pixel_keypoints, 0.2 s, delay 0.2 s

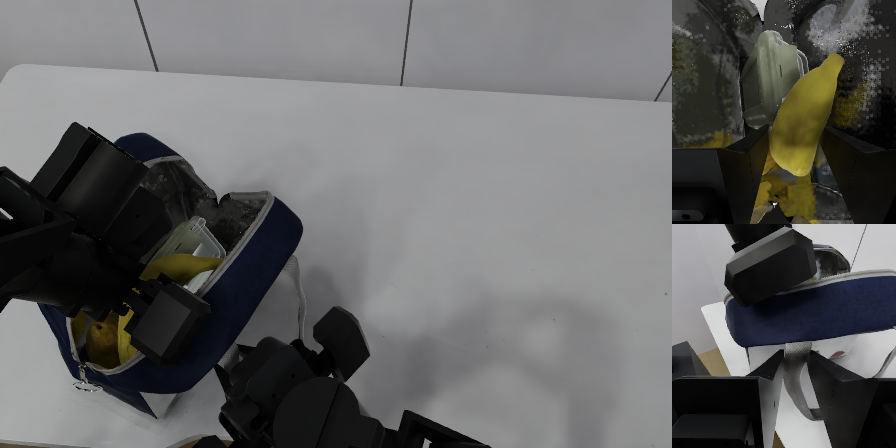R -95 130 553, -69 -32 65, 67 -62 40, 17. L -187 68 599, 18 23 96, 83 49 -27, 43. Camera 673, 0 -57 -82

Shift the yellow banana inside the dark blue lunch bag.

R484818499388722504404699492 L246578507329623510300593500
